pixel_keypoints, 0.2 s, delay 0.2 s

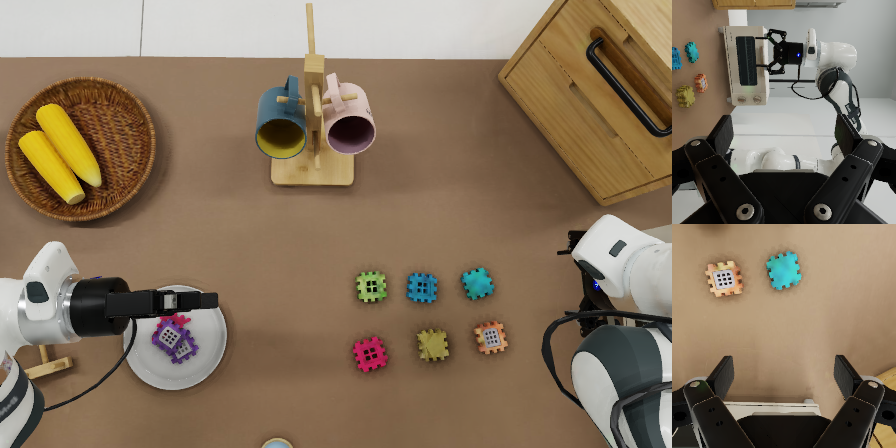R 355 90 719, -2 11 99, -6 -99 11, 87. L -163 99 608, 100 -6 3, 2 -16 -99, 87. Camera 911, 1 -15 -99

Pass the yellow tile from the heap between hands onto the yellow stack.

R778579506736637500724530507 L283622500364614496385613503
